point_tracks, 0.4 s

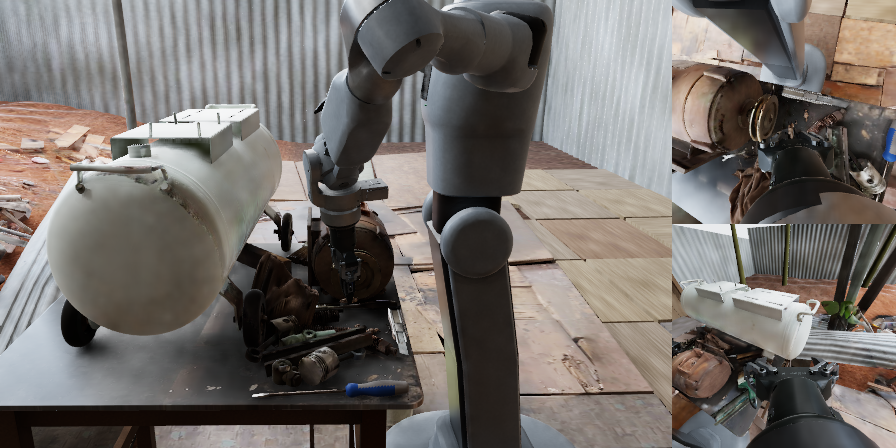R -41 -304 1707, -74 65 -14, -41 -28 87, 102. L 26 146 1210, 9 87 48, 29 44 -85, 14. Camera 572, 0 -95 -30
0: (352.9, 88.8, 1.723)
1: (329.9, 118.3, 1.654)
2: (313.0, 112.8, 1.760)
10: (344.1, 245.7, 1.151)
11: (351.6, 302.1, 1.195)
12: (346.3, 292.8, 1.224)

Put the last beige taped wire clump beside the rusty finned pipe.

10: (343.8, 260.7, 1.161)
11: (349.9, 314.1, 1.210)
12: (346.8, 308.4, 1.227)
